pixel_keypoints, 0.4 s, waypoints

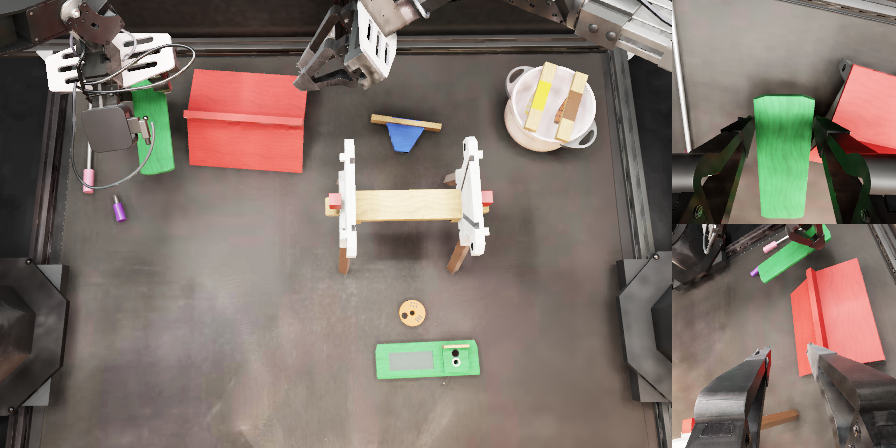R -37 -174 564, -80 30 52, 10 -78 61, 27. L -261 -182 681, 3 15 99, 98 -18 0, 45. Camera 705, -1 -20 -98

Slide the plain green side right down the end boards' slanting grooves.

R691131376594279361588259379 L290200215353246270338259274
